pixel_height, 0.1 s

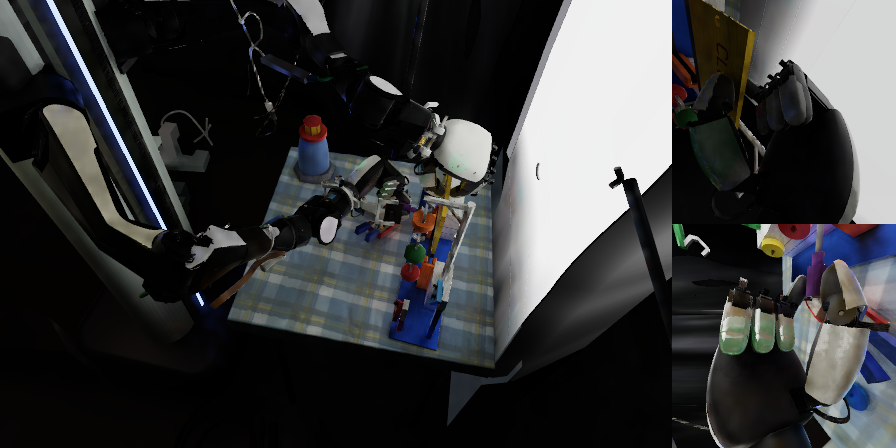R 149 741 608, 58 81 0, -27 19 -94, 18, tips 50 99 67, 58 64 77, 27 85 -4, 45 78 -12, 57 81 -32. L 204 616 541, -1 94 -34, 98 -6 -17, 6, tips 38 -89 70, 39 -60 75, 18 -76 6, 34 -76 -8, 48 -75 -21. Camera 815, 0 79 61, 100 0 0

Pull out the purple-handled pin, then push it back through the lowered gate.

R404209075499501500486t500500500i500500500r500500500 L446195198501500500494t500500500i500500500
